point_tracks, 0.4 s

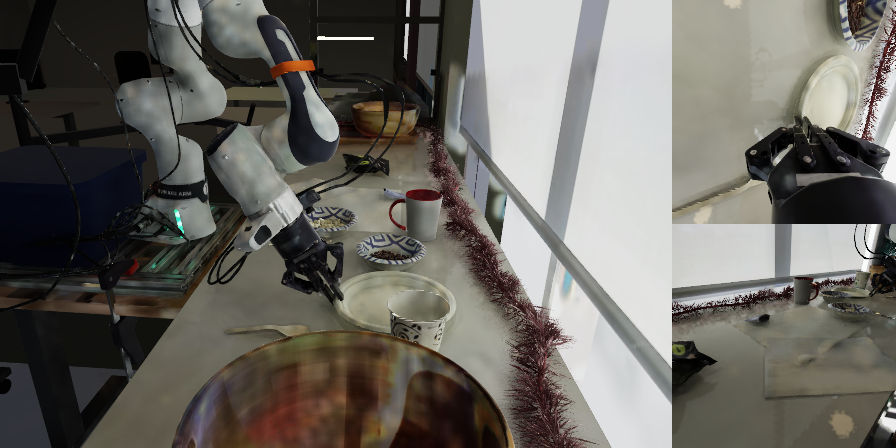R -2 131 891, 52 80 30, 85 -48 -21, 11. Camera 477, 0 -93 -37
0: (298.9, 244.1, 0.855)
1: (327.6, 299.2, 0.894)
2: (342.0, 291.5, 0.888)

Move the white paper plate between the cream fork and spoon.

0: (269.9, 238.2, 0.836)
1: (303.0, 293.2, 0.875)
2: (312.5, 288.1, 0.871)
